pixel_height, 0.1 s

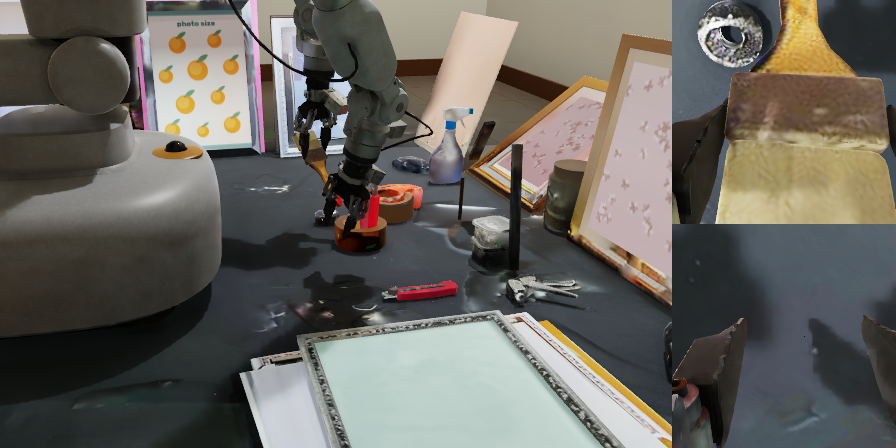R 0 509 1220, -26 94 21, 68 33 -65, 49. L -49 409 1424, -7 100 1, -62 -4 -78, 67. Camera 600, 0 38 93, 100 0 0

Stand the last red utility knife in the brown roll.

R339230090499488497501 L325159179502499499459
